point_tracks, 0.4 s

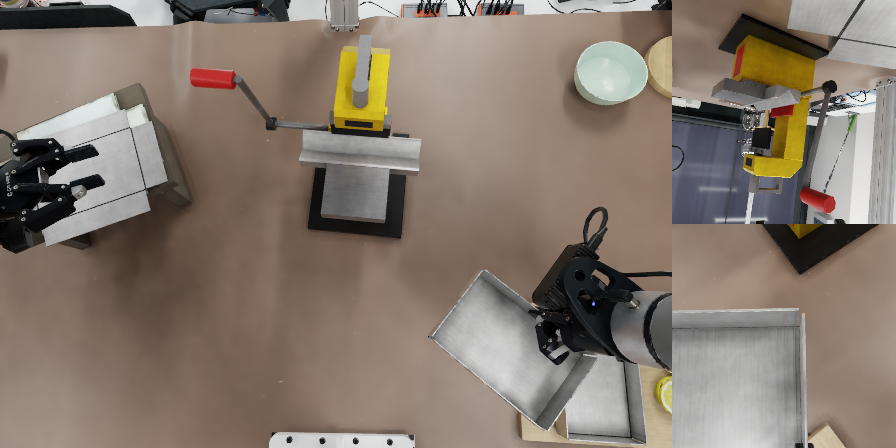R 297 131 607, -13 13 98, 64 -74 19, 3. L -341 -81 583, 92 -33 20, -38 -85 36, 49. Camera 833, -5 -23 -97
0: (601.9, 322.2, 0.490)
1: (535.1, 320.2, 0.605)
2: (543.8, 308.0, 0.610)
10: (-1.3, 193.3, 0.558)
11: (87.8, 146.9, 0.595)
12: (96.2, 186.6, 0.570)

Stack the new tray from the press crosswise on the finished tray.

0: (683.3, 342.1, 0.542)
1: (610.5, 346.2, 0.655)
2: (610.2, 333.0, 0.660)
10: (-18.9, 278.2, 0.594)
11: (52.8, 214.4, 0.642)
12: (46.3, 227.1, 0.583)
